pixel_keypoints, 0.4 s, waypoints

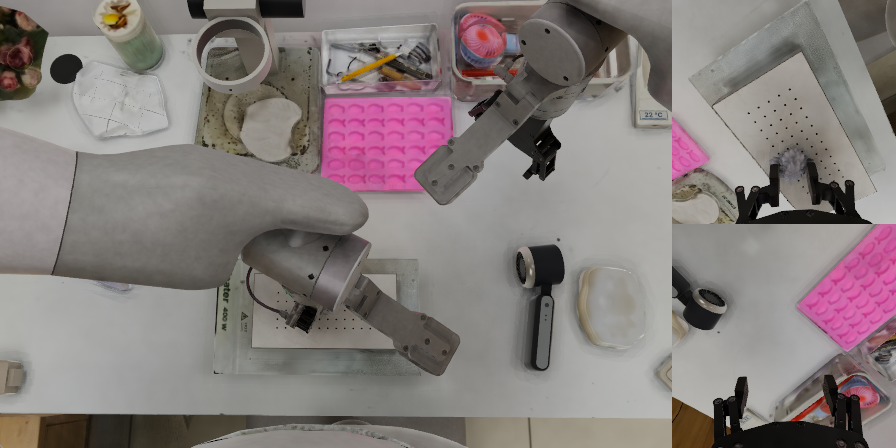R 194 -89 691, 4 24 97, -69 -70 20, 70. L -16 82 703, 3 24 97, -48 86 -19, 25. Camera 878, -4 -24 -97

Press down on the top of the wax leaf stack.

R700313500702425499640342500 L478581483477629486494581485
